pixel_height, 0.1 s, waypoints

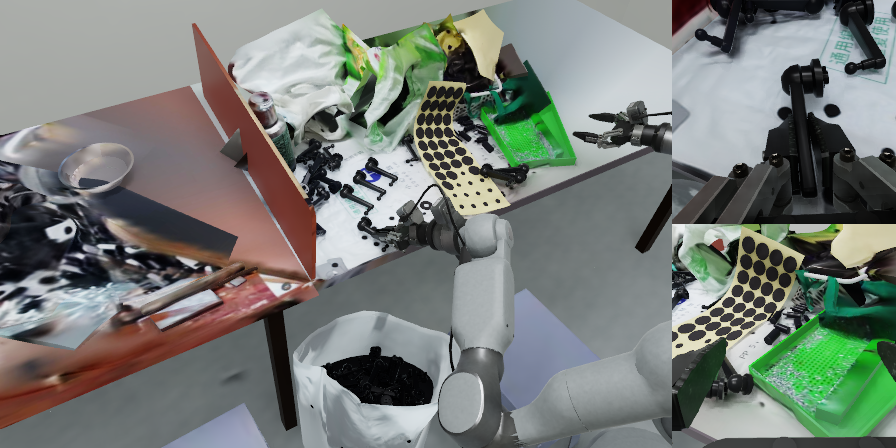R 604 815 1120, -75 25 61, 64 3 77, 100. L 92 951 878, -66 55 51, 61 0 79, 10. Camera 972, 0 72 69, 100 0 0

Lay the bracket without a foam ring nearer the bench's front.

L377236016500500501490
